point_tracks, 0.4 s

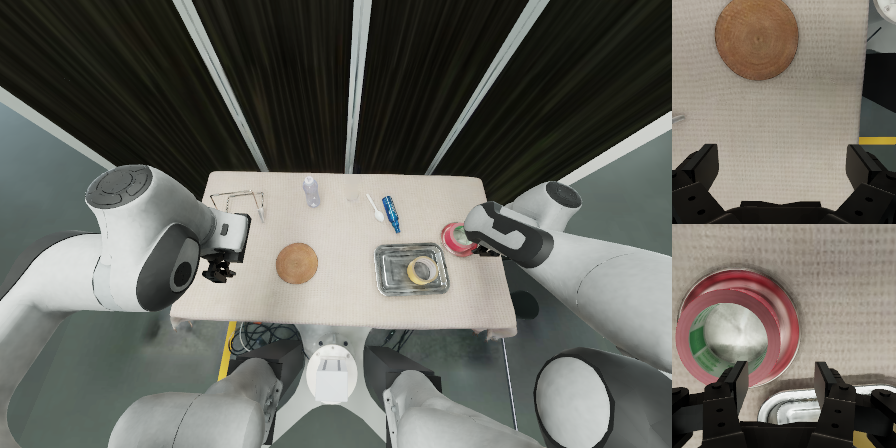R 462 62 773, 1 37 93, -4 93 -37, 46. L -248 76 572, 0 37 93, -5 93 -37, 85. Camera 864, 0 -38 -93
0: (498.3, 230.0, 0.662)
1: (473.5, 233.4, 0.785)
2: (477.1, 252.3, 0.761)
10: (210.6, 239.8, 0.461)
11: (230.4, 276.3, 0.553)
12: (239.6, 234.6, 0.592)

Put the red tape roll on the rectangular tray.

0: (495.4, 230.9, 0.686)
1: (471.7, 234.2, 0.809)
2: (475.2, 252.6, 0.784)
